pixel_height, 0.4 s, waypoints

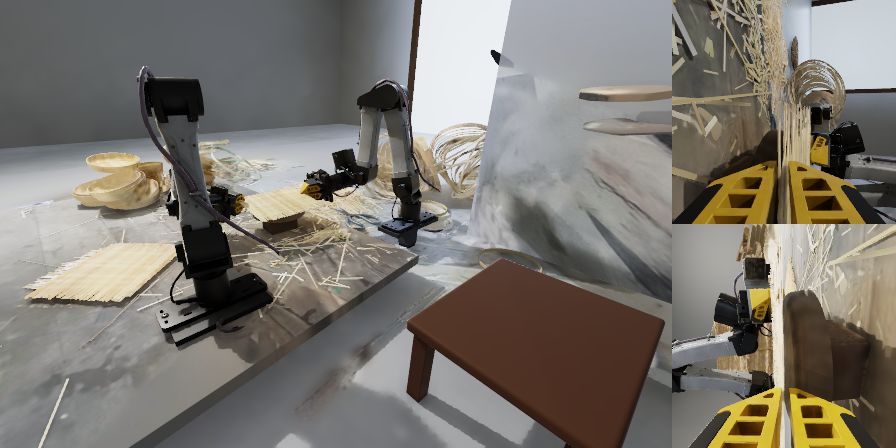R -105 290 924, -86 14 -50, 11 99 9, 3. L -288 293 845, 49 20 85, 18 -98 13, 6. Camera 458, 0 40 92, 100 0 0

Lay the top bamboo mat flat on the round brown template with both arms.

R304195162500501498497 L241203162500500501494
